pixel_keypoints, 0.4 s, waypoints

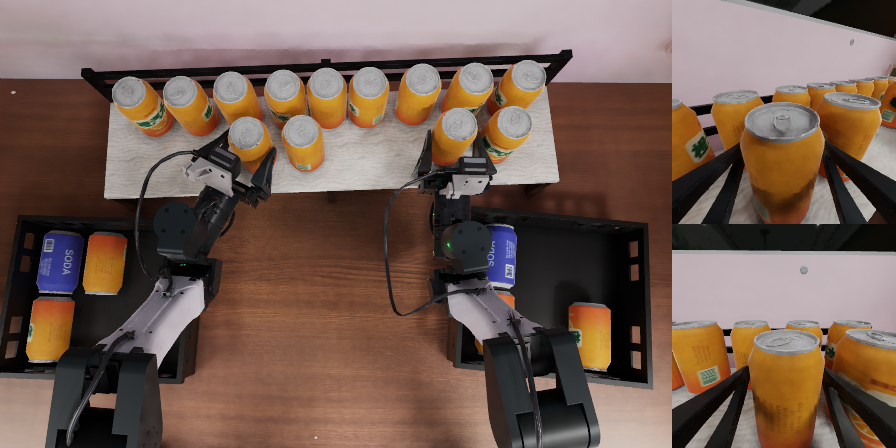R 189 -139 709, 3 -100 6, 100 3 -2, 74. L -137 -130 711, 45 -87 17, 89 44 -11, 75. Camera 849, -1 -19 -98

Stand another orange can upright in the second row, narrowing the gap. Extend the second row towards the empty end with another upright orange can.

R625553458596438475653441476 L353533464417450468367414464
